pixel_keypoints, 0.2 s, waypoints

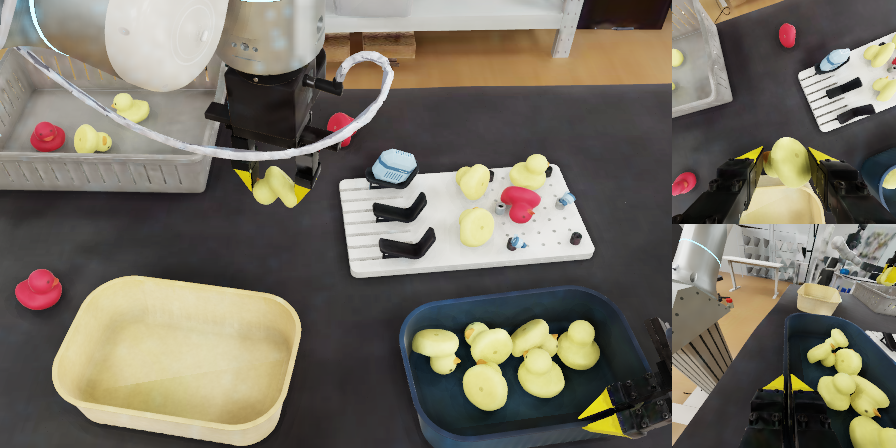R 248 189 671, -76 46 46, -13 -80 58, 5. L -64 -41 760, -3 61 79, 95 26 -17, 48. Camera 683, -1 -67 -75

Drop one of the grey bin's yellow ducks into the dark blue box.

R872727500761809502754779498 L490376447501505457478496448
